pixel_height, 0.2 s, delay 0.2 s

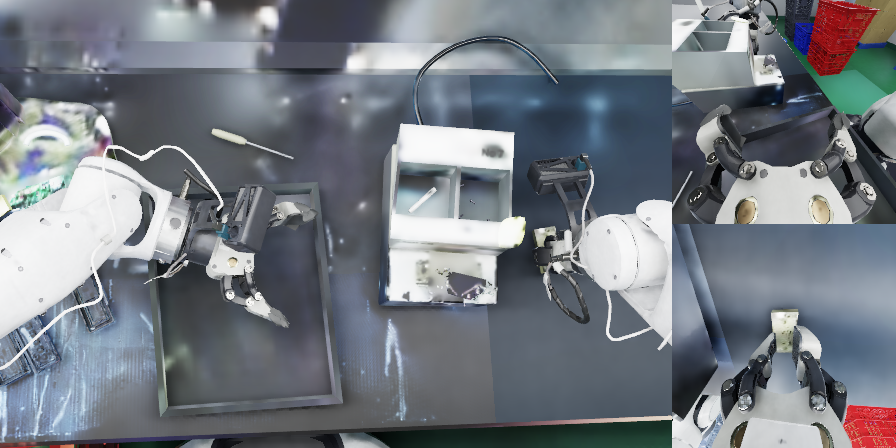R 379 941 159, -3 99 16, 99 0 16, 22. L 35 840 115, 95 19 -25, -24 -7 -97, 120. Camera 958, 8 98 20, 100 -9 0

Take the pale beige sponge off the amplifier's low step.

R550252015500500500498 L305271118500500500500
